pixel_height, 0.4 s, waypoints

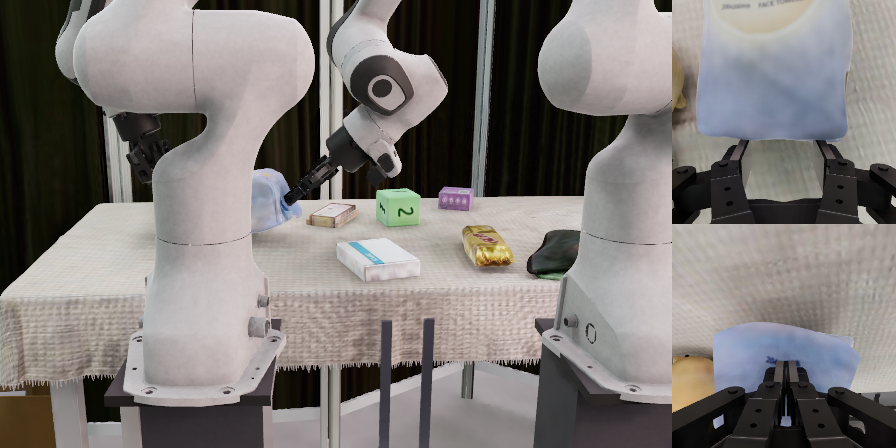R -73 289 1267, -74 66 13, -17 0 -99, 1. L -312 291 1308, 36 93 -6, -17 0 -98, 43. Camera 375, 0 26 97, 100 0 0

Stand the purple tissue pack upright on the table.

R268176127499494493499 L150200077499502500499
